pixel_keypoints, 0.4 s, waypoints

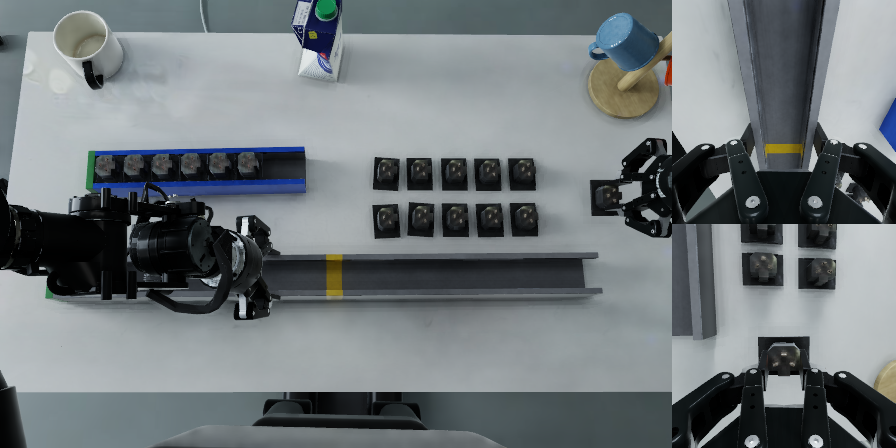R 414 -42 857, -26 9 96, 0 -100 9, 32. L -93 76 853, 30 21 93, -1 -97 23, 62. Camera 904, 1 -23 -97

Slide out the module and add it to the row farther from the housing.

R816405528753443526752399522 L400559500438539499437614501
